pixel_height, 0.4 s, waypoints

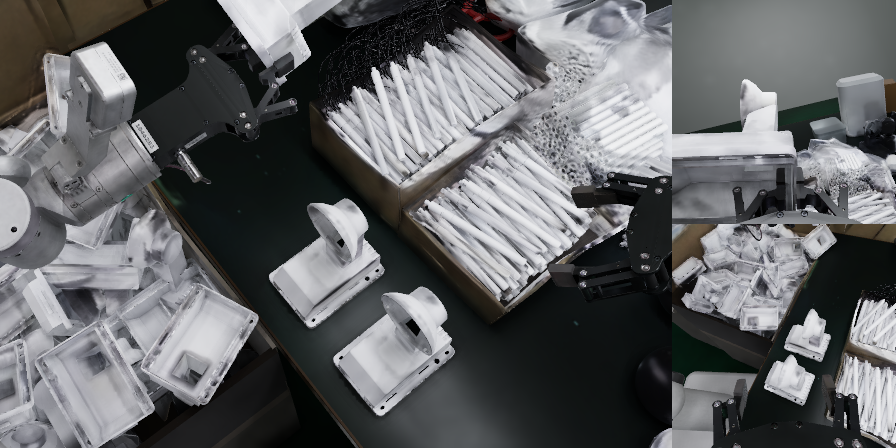R 188 474 215, -77 59 24, 39 14 91, 70. L -51 471 378, 81 -10 58, 59 19 -79, 8. Camera 882, 0 90 43, 100 0 0

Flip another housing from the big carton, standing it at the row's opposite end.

R580154449478516509501 L346135384535507488492
